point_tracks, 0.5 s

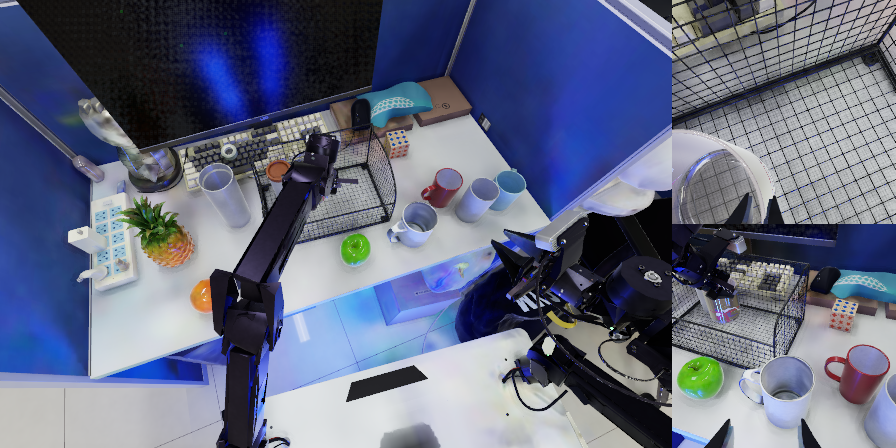R 287 27 546, -56 -54 63, 81 -53 27, 28. L -30 -114 802, 5 -18 98, 99 9 -4, 7. Camera 773, 0 -46 -89
0: (575.8, 285.7, 0.471)
1: (494.0, 247.2, 0.539)
2: (512.5, 232.1, 0.552)
10: (318.8, 180.8, 0.684)
11: (329.1, 179.1, 0.801)
12: (318.7, 178.2, 0.802)

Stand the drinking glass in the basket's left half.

0: (575.8, 285.8, 0.471)
1: (494.2, 247.1, 0.539)
2: (512.4, 232.3, 0.552)
10: (318.7, 181.5, 0.701)
11: (327.6, 179.2, 0.819)
12: (319.9, 178.5, 0.819)
